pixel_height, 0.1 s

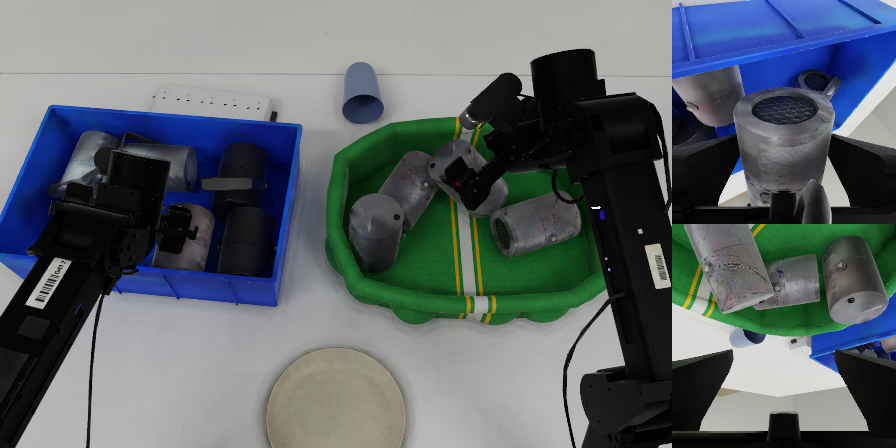R 167 649 474, -44 79 44, -71 0 -70, 88. L -288 704 427, -33 73 60, -91 -42 1, 76. Camera 862, -1 86 50, 100 1 0

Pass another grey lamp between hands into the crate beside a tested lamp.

R475161199499498485501 L098212154496486507459
